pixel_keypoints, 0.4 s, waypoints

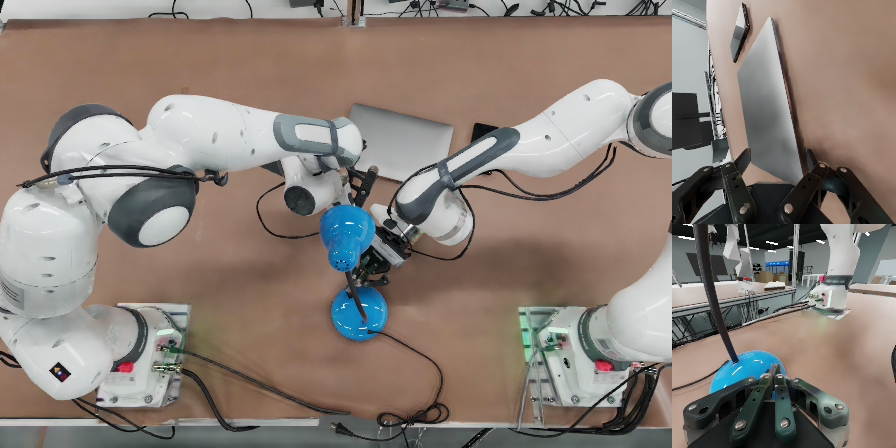R 35 152 982, -62 74 26, -70 -67 23, 0. L 57 -177 1114, 38 -38 84, -34 79 51, 84. Camera 1036, -2 -32 -95

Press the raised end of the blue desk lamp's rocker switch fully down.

R546541505517598506511589506 L504422500514431502529378498
